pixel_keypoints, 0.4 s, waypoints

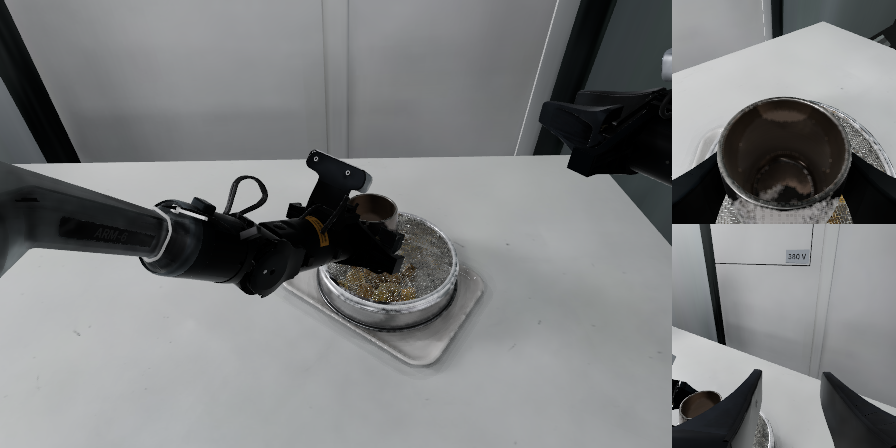R 233 -114 423, -49 -51 70, 87 -33 37, 40. L 47 7 575, 58 -9 81, 77 40 -50, 74. Camera 488, -2 -76 -65

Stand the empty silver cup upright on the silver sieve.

R862401500712339498755317502 L501513505578513506533479492
